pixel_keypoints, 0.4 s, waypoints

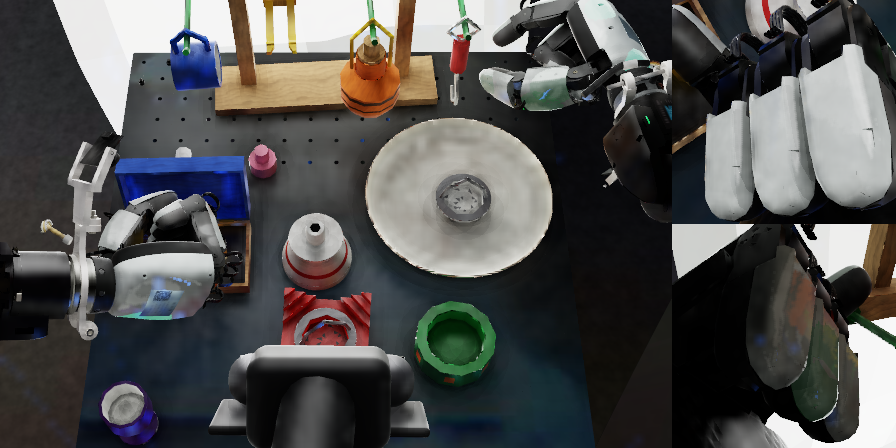R 164 -168 905, -93 -13 35, -29 84 -45, 36, tips 21 99 77, 25 41 84, 22 75 6, 41 72 -3, 58 70 -12. L -154 -16 896, 1 -34 94, 94 33 10, 7, tips 28 -87 74, 29 -58 80, 13 -78 8, 31 -76 -3, 47 -74 -13. Camera 859, -1 -48 -87

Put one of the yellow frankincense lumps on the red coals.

R786263500670216501657287498t500499500i500501500m500500500 L365494478378467486347462483t500500500i500500500m500500500
